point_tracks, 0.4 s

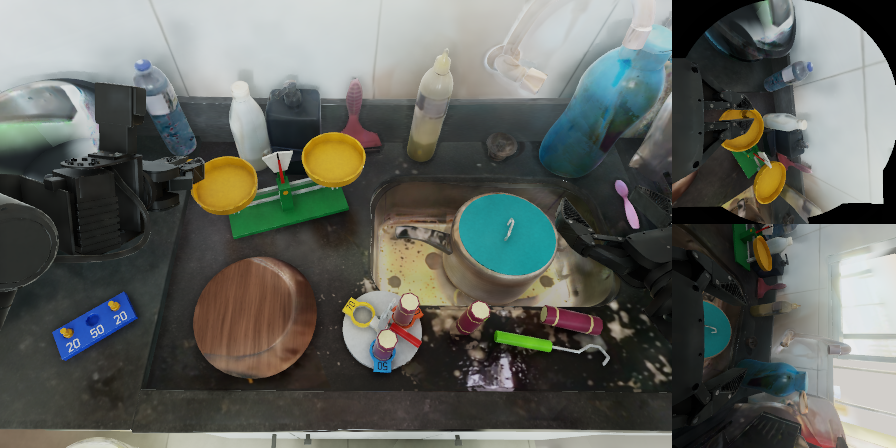R 378 -50 598, -17 -69 70, 98 -16 8, 108. L -233 -93 652, 11 -32 94, 99 14 -7, 18. Camera 691, 0 -50 -87
0: (652.2, 250.0, 0.513)
1: (552.7, 196.4, 0.593)
2: (634.2, 183.0, 0.603)
10: (149.9, 182.5, 0.539)
11: (201.9, 167.2, 0.651)
12: (178.8, 164.2, 0.653)

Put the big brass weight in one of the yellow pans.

10: (186.0, 183.9, 0.592)
11: (226.0, 168.7, 0.704)
12: (212.2, 166.6, 0.706)
